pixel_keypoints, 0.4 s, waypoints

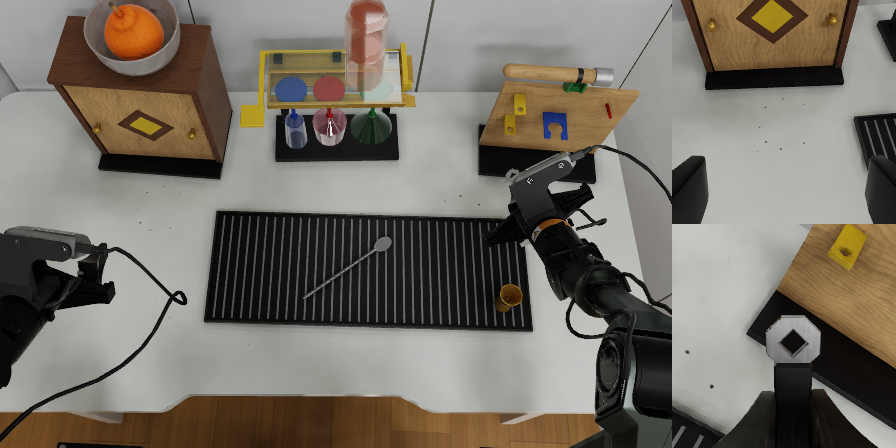R 294 -48 971, -4 -48 88, 87 -45 -21, 14. L -340 34 793, 11 -53 84, 99 13 -5, 69. Camera 1001, 0 -39 -92

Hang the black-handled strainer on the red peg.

R762478541738396508751396513 L189628500274545500203532500
